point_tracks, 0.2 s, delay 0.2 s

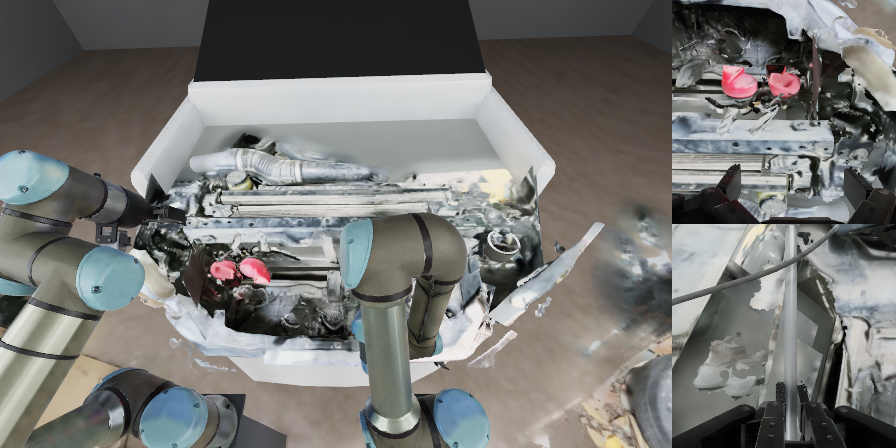R 193 180 976, 39 -26 88, 31 94 14, 12. L -413 -6 685, 4 19 98, -100 2 4, 88. Camera 1217, -3 -65 -76
0: (383.3, 292.4, 0.870)
1: (390.3, 271.7, 0.974)
2: (392.9, 280.1, 0.978)
10: (129.1, 210.0, 0.568)
11: (145.1, 222.0, 0.687)
12: (188.3, 221.1, 0.683)

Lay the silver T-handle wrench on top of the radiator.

0: (384.3, 288.2, 0.847)
1: (391.3, 269.6, 0.953)
2: (392.8, 275.0, 0.956)
